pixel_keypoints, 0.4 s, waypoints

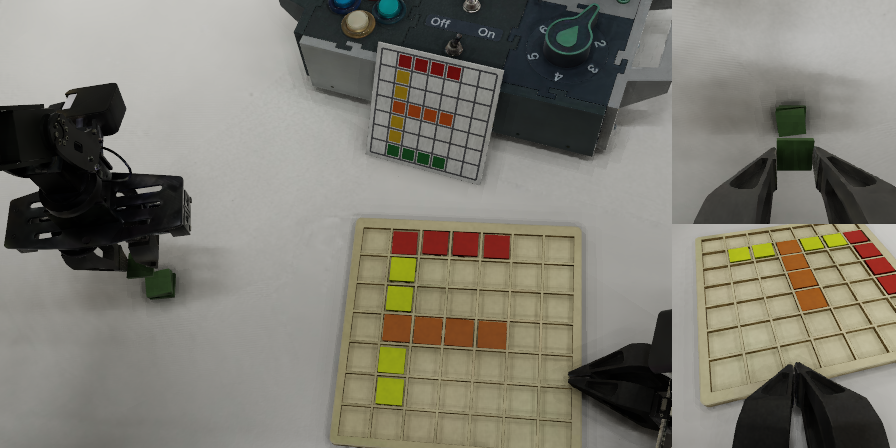R 211 134 699, -70 3 71, 35 -86 37, 0. L -183 34 753, 15 43 89, 99 -10 -12, 22. Camera 729, -14 -43 -89

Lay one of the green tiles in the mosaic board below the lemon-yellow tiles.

R877760502743751503749719503 L257473491327559493294563492
